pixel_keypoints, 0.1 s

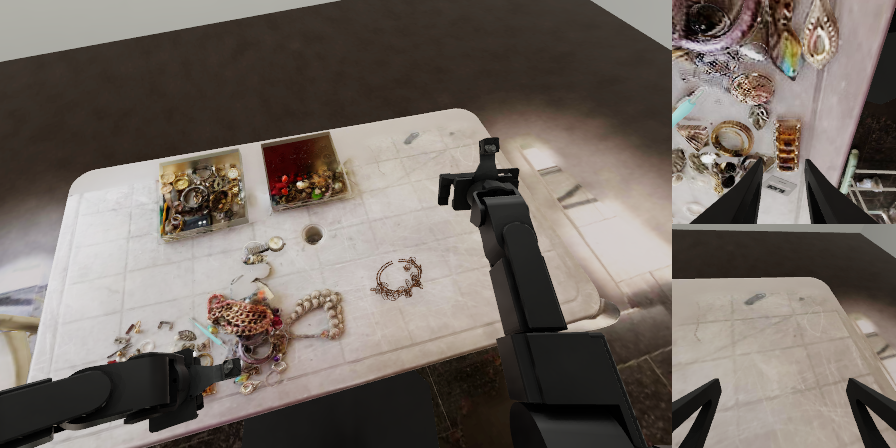R 282 -102 639, 7 -50 86, 99 -6 -11, 99. L -252 297 535, -2 50 86, 29 83 -48, 32. Base. Camera 650, 1 -50 -87

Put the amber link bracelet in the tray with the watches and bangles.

R651466500 L328744503361773501359722505 B500500500
